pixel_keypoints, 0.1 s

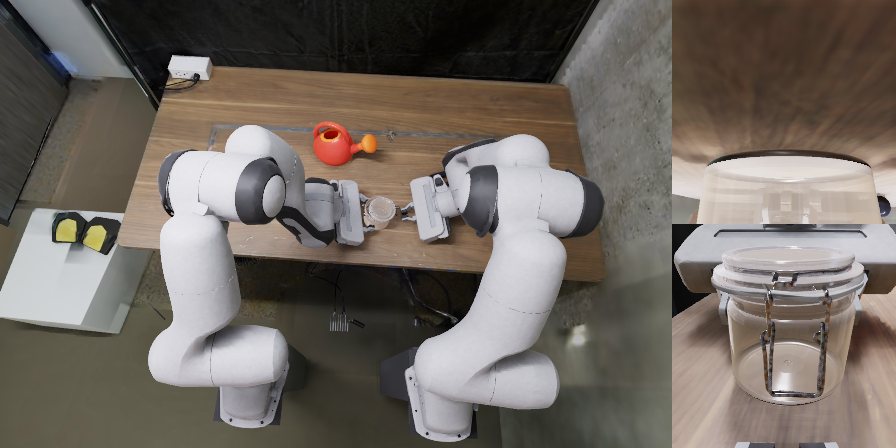R 214 -29 1184, -88 25 41, -9 -92 39, 9. L 101 -29 1164, 91 9 41, -8 -92 39, 75. Camera 1100, 0 -38 -92

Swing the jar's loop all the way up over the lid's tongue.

R606470501569495499567478502 L494482507528470506532508509
